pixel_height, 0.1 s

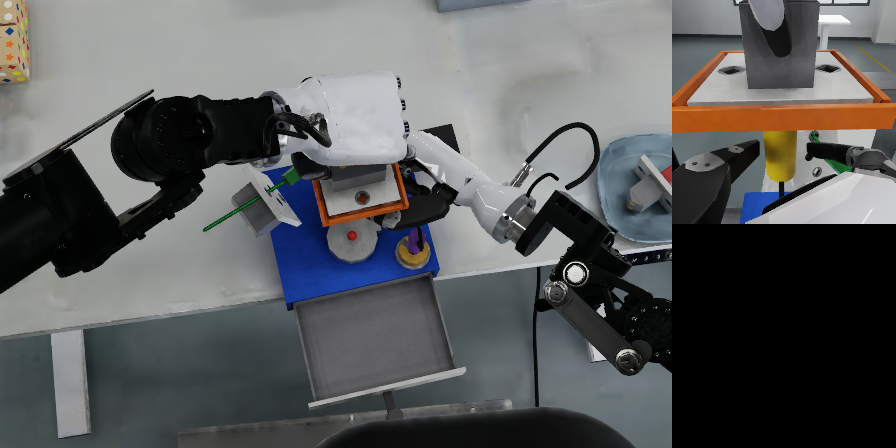R 20 956 323, -97 14 -20, -20 1 98, 33, tips -15 118 192, -16 177 201, -26 128 150, -48 134 144, -69 139 137. L 21 877 320, 6 98 -19, 97 -2 23, 51, tips 57 120 194, 59 192 202, 60 136 146, 80 139 136, 101 145 128. Camera 1181, 0 96 29, 100 0 0

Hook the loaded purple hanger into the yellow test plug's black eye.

R366190220500500499506t500500500i500500500 L355172296498500502483t500500500i500500500
